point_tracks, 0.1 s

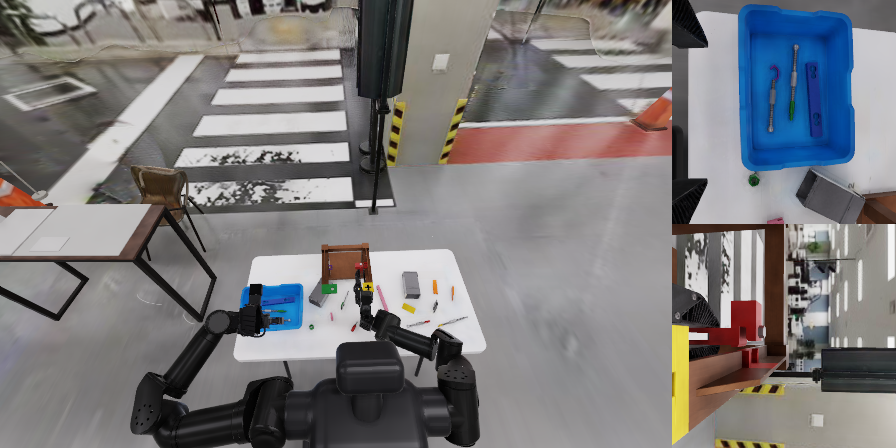R 122 229 1315, -2 -75 67, 100 -4 -1, 15. L -281 401 1119, 3 35 94, 100 -4 -1, 104. Camera 1376, -3 -65 -76
0: (363.6, 294.4, 1.235)
1: (357.7, 271.7, 1.315)
2: (364.9, 271.4, 1.315)
10: (259.1, 321.4, 1.007)
11: (282.7, 321.2, 1.119)
12: (252.5, 322.4, 1.120)

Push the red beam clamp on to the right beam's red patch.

0: (364.5, 294.5, 1.235)
1: (360.1, 271.7, 1.316)
2: (364.2, 271.6, 1.315)
10: (259.1, 321.3, 1.007)
11: (282.7, 321.2, 1.119)
12: (252.5, 322.3, 1.120)
